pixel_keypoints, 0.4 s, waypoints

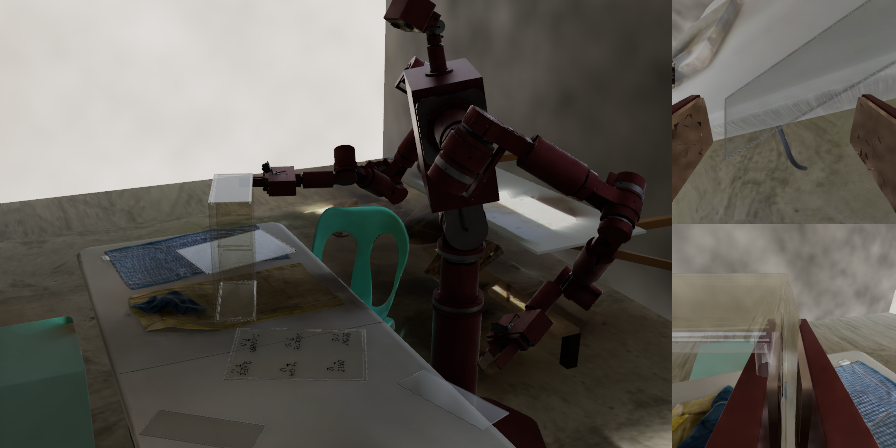R -253 -114 2201, -100 4 -8, -8 -34 94, 3. L 341 303 1757, -66 63 -41, -38 19 90, 62. Base. Head 22 60. Camera 951, 0 -94 -34

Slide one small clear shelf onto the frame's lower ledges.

R452436500408439502408437498 L692665499651721495665709499
